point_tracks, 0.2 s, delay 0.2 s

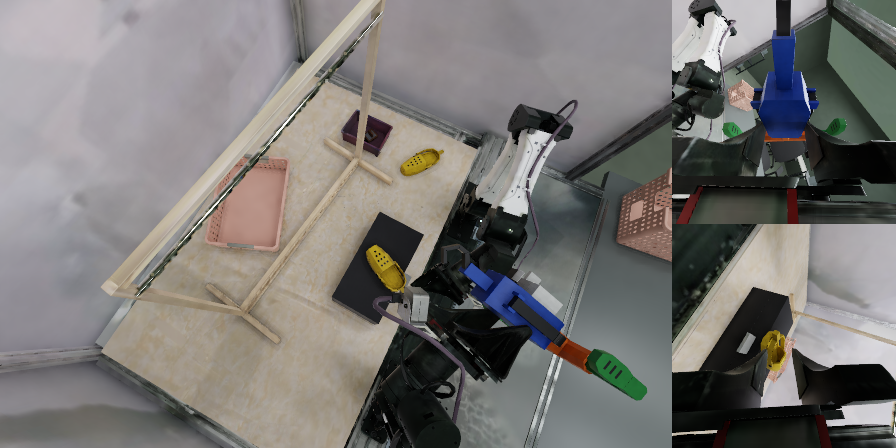R 211 154 842, -71 62 33, -41 2 -91, 41. L 246 143 492, 71 -71 1, 12 10 -99, 62. Camera 1007, 0 -31 -95
0: (459.4, 257.0, 0.802)
1: (421.9, 283.0, 0.870)
2: (417.5, 287.6, 0.814)
10: (446.1, 379.8, 0.490)
11: (522.2, 333.5, 0.451)
12: (487.9, 311.6, 0.532)

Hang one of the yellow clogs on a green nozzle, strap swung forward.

0: (459.5, 257.2, 0.800)
1: (421.5, 283.7, 0.864)
2: (417.4, 287.7, 0.809)
10: (446.0, 379.8, 0.490)
11: (512.6, 327.3, 0.471)
12: (495.2, 316.3, 0.512)
